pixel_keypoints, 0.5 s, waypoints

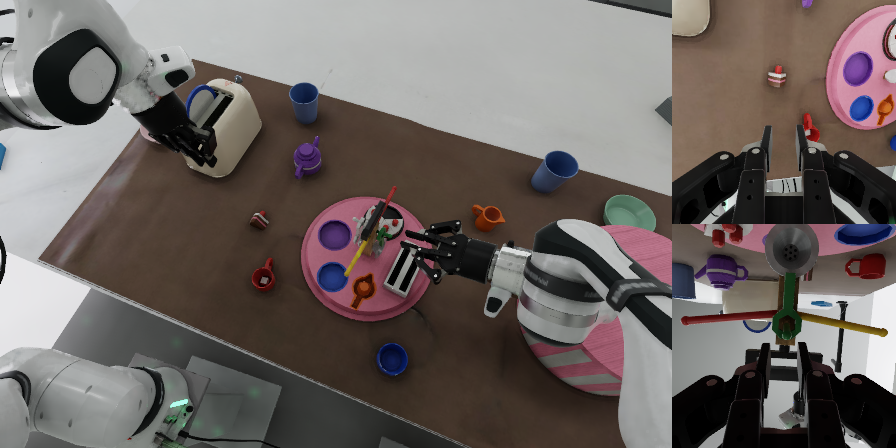R 148 33 738, -82 -25 51, -46 83 -33, 23. L -254 -125 708, 25 45 86, 92 16 -35, 24. Camera 859, -1 -43 -90

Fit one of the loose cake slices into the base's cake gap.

R666544438603518453598545461 L380336658406412616392408612
